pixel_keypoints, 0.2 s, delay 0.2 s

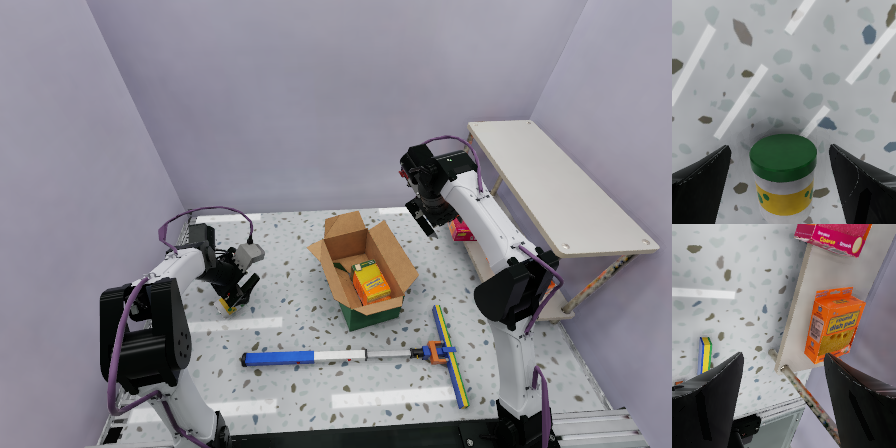R 286 5 788, 38 29 88, 82 -55 -17, 66. L -274 187 862, 36 34 87, 66 57 -49, 83. Camera 812, 0 -69 -73

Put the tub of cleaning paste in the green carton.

R607481500 L386575520411627500391588506
